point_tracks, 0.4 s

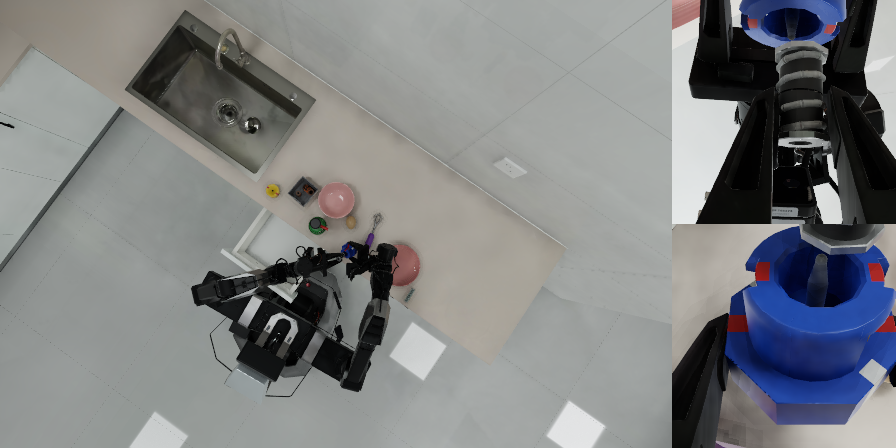R 55 104 1411, -68 -39 62, 2 -86 -52, 58. L 14 132 1356, 91 -21 36, -3 -89 -45, 19. Camera 1478, 0 -6 -100
0: (371.6, 263.5, 1.336)
1: (349.3, 257.6, 1.432)
2: (350.0, 241.8, 1.391)
10: (310.6, 265.7, 1.313)
11: (339.4, 253.6, 1.348)
12: (339.6, 262.1, 1.365)

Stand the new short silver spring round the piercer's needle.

0: (371.6, 263.5, 1.336)
1: (349.5, 253.6, 1.421)
2: (349.8, 246.1, 1.402)
10: (311.5, 266.0, 1.315)
11: (340.2, 256.2, 1.354)
12: (340.3, 260.5, 1.363)
